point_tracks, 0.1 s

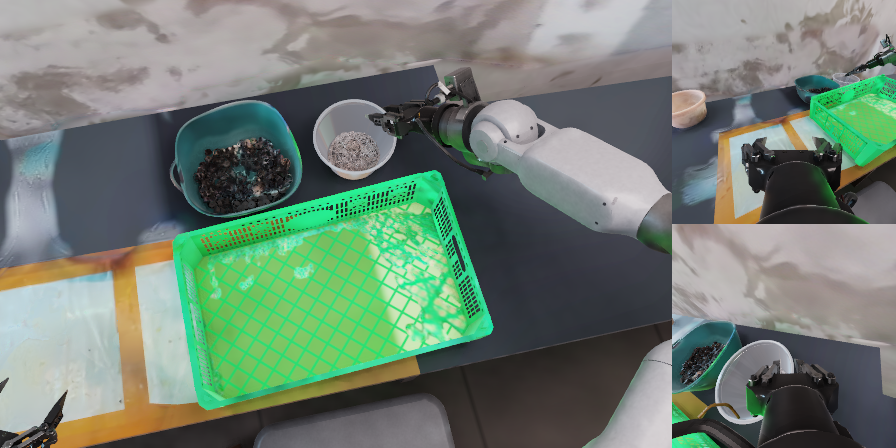R 73 -207 1140, -62 -23 75, 74 -48 46, 27. L -428 233 865, 16 -57 80, 98 18 -8, 88. Camera 1076, 0 -34 -94
0: (421.5, 119.9, 1.050)
1: (366.1, 118.7, 1.129)
2: (383.9, 108.8, 1.151)
10: (-18.1, 462.9, 0.769)
11: (71.2, 395.5, 0.861)
12: (-0.4, 380.6, 0.869)

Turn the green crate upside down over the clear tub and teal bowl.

0: (422.2, 123.0, 1.056)
1: (367.1, 122.4, 1.136)
2: (385.4, 112.1, 1.158)
